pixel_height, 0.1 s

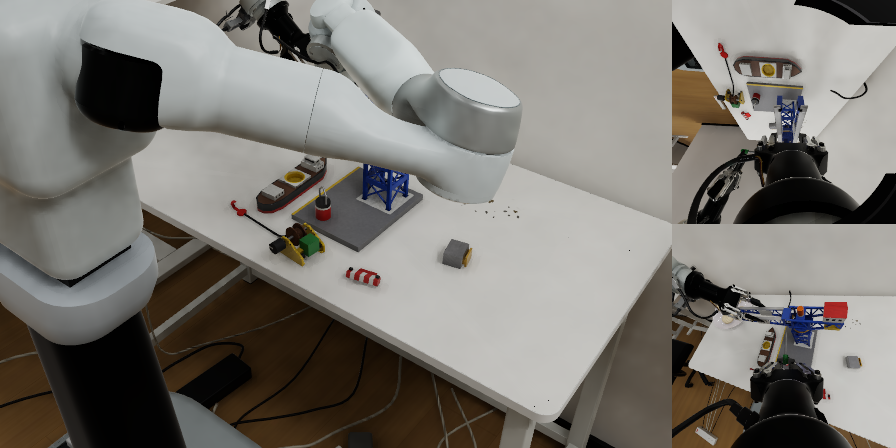R 6 689 1157, -2 86 50, 88 25 -40, 12. L -7 704 1332, 63 65 -42, 56 0 83, 49. Camera 919, 0 61 79, 100 0 0

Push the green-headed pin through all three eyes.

R340130230500500500488 L334090216500500500456
